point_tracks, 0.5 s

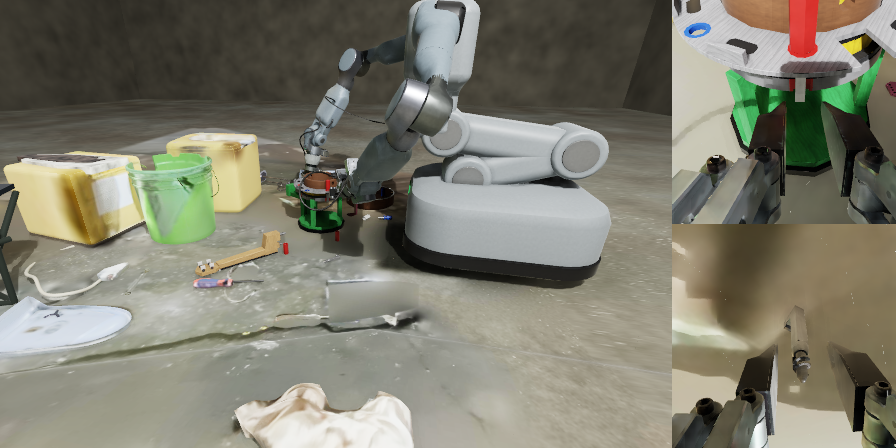R -149 -135 1677, -20 96 20, 74 28 -62, 31. L -14 -108 1316, -34 6 94, 93 -12 35, 20. Camera 603, 0 -92 -40
0: (310.0, 172.1, 1.653)
1: (302.1, 195.2, 1.693)
2: (309.2, 197.6, 1.662)
10: (343.7, 190.9, 1.203)
11: (337.3, 195.3, 1.323)
12: (327.5, 196.2, 1.309)

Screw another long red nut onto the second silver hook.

0: (311.8, 165.3, 1.649)
1: (303.8, 188.7, 1.687)
2: (310.4, 190.9, 1.652)
10: (343.7, 190.9, 1.203)
11: (337.5, 195.3, 1.323)
12: (327.4, 196.3, 1.309)
